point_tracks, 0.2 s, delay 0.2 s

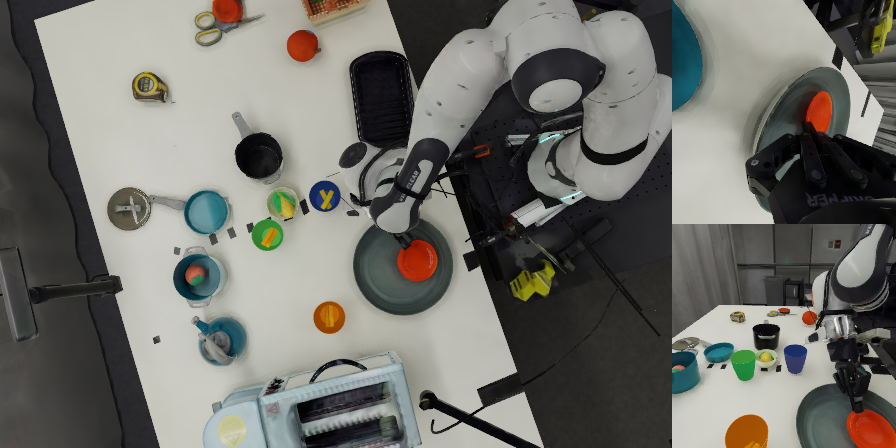R 173 49 1333, 40 56 73, 48 55 -68, 5. Camera 1369, 0 -8 -100
0: (389.1, 216.7, 1.245)
1: (402.1, 240.9, 1.341)
2: (407.8, 246.6, 1.324)

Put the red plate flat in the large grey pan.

0: (389.1, 216.7, 1.245)
1: (400.4, 239.2, 1.346)
2: (409.5, 248.4, 1.319)
